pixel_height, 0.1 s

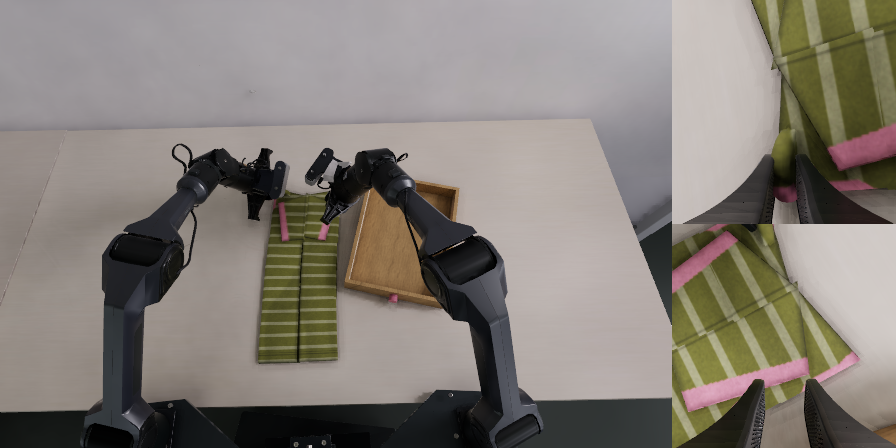R -15 821 482, -34 92 21, 51 0 86, 24. L -151 865 536, 44 85 28, -18 39 -90, 12. Camera 887, -1 89 46, 100 1 0

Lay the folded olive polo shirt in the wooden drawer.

R332194069509477500499 L279191023500500500488
